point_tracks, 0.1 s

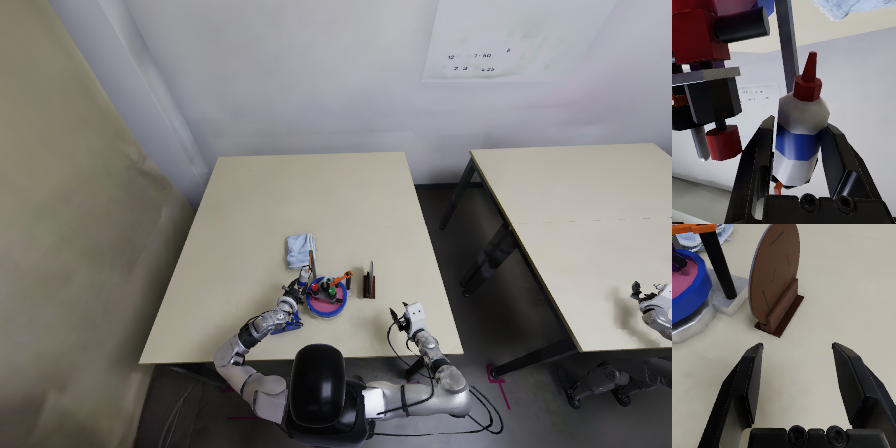R 220 300 953, -34 -45 82, 93 -29 23, 48. L -126 214 982, 34 -49 80, -89 -45 9, 32. Camera 1072, -2 -62 -79
0: (418.0, 335.1, 0.854)
1: (389.4, 311.8, 0.945)
2: (406.3, 304.8, 0.961)
10: (285.6, 306.6, 0.886)
11: (295.3, 279.0, 0.985)
12: (307.7, 285.7, 0.980)

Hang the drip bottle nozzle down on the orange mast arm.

0: (418.0, 335.2, 0.854)
1: (389.3, 311.9, 0.945)
2: (406.3, 304.9, 0.961)
10: (286.7, 305.2, 0.895)
11: (299.7, 280.1, 0.993)
12: (304.4, 282.7, 0.991)
